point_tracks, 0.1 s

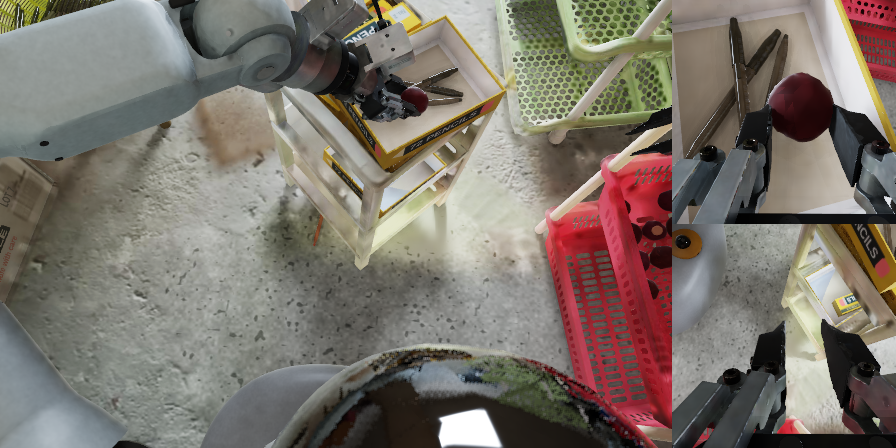R 350 -95 595, -63 23 74, -12 -97 20, 22. L 106 -170 717, 65 7 75, 28 90 -33, 32. Camera 1232, 0 -32 -95
0: (767.3, 98.9, 0.506)
1: (642.2, 158.9, 0.591)
2: (633.5, 124.9, 0.599)
10: (358.4, 78.7, 0.627)
11: (418.0, 118.3, 0.709)
12: (405.5, 87.4, 0.726)

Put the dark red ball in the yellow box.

0: (767.2, 99.0, 0.506)
1: (642.2, 159.1, 0.591)
2: (633.4, 124.7, 0.599)
10: (360.6, 82.2, 0.643)
11: (417.5, 121.6, 0.725)
12: (406.5, 93.1, 0.742)
